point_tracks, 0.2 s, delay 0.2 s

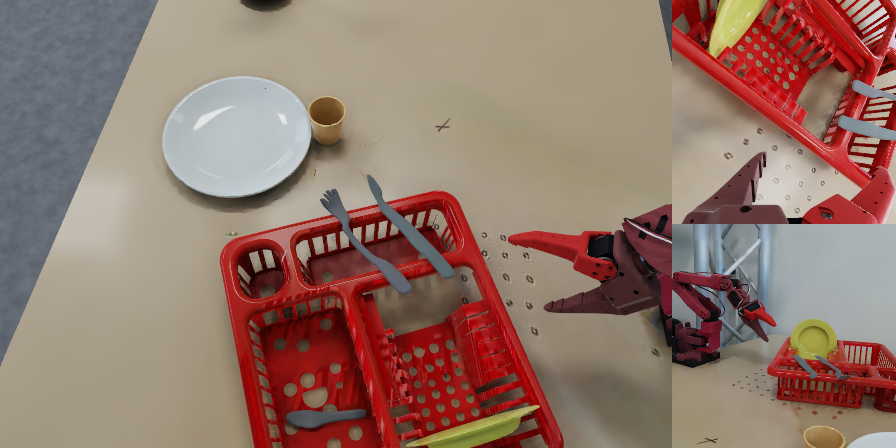R 205 68 498, -61 42 67, -66 -73 -14, 74. Camera 568, 0 -45 -89
0: (674.7, 245.3, 0.418)
1: (574.1, 327.5, 0.505)
2: (515.7, 258.6, 0.492)

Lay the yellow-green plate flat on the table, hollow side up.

0: (668.2, 267.1, 0.373)
1: (561.2, 357.6, 0.450)
2: (514.8, 299.5, 0.459)
